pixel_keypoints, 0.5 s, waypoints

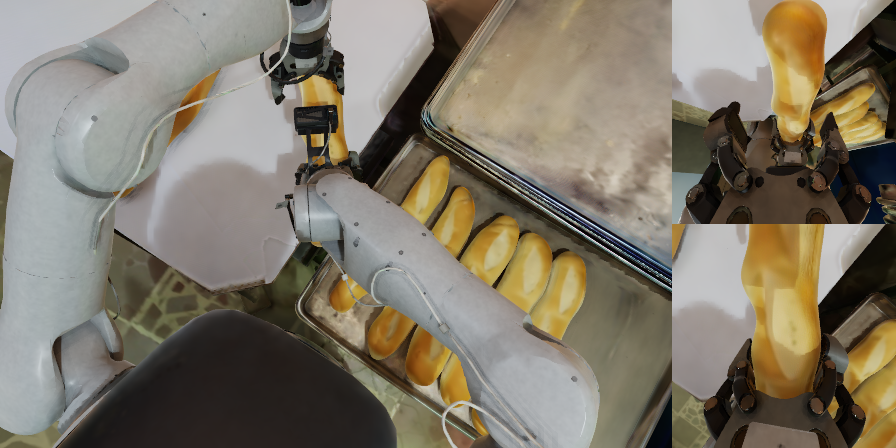R -15 -106 819, -5 -37 93, 100 -8 2, 86. L -44 -229 773, 1 36 93, 100 -7 2, 98. Camera 890, 0 -24 -97

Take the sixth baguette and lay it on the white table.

R485433504458409504512402503 L470227500511300500440307500
